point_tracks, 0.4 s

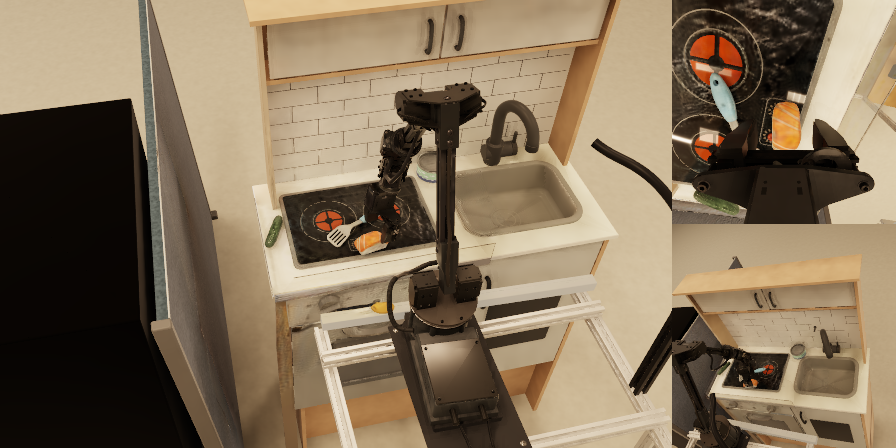R 78 4 1271, -15 73 67, 43 66 -61, 55. Camera 980, 0 -69 -73
0: (393.0, 174.6, 1.191)
1: (369.7, 212.5, 1.294)
2: (389.2, 240.0, 1.248)

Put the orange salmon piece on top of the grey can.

0: (391.0, 184.6, 1.203)
1: (368.1, 221.2, 1.307)
2: (387.1, 249.2, 1.260)
